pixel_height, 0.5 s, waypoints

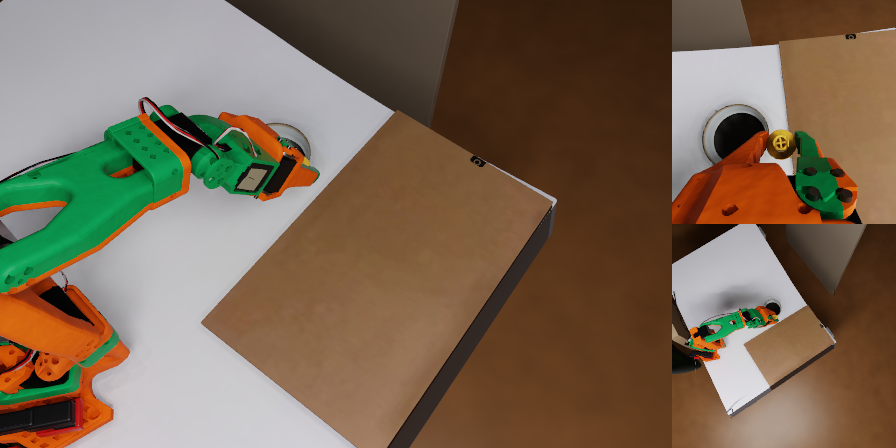R -29 481 306, 42 80 42, 72 -1 -70, 22. Camera 544, 0 89 46, 100 0 0

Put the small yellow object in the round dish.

R269161056498487502478
